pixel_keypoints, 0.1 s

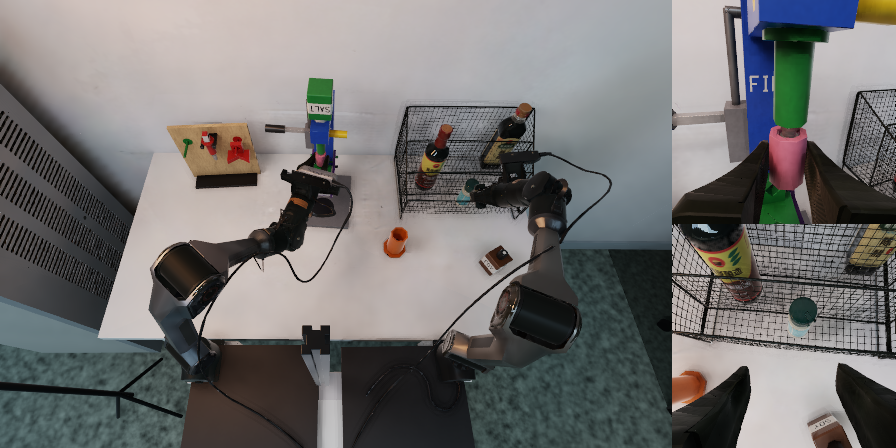R 369 -72 880, -8 -6 100, 99 -11 7, 64. L -38 -157 881, 32 -83 46, 95 29 -13, 24. Camera 965, 2 -46 -89

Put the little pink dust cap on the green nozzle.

R678454500633459500667454500 L466461492490404492478400490
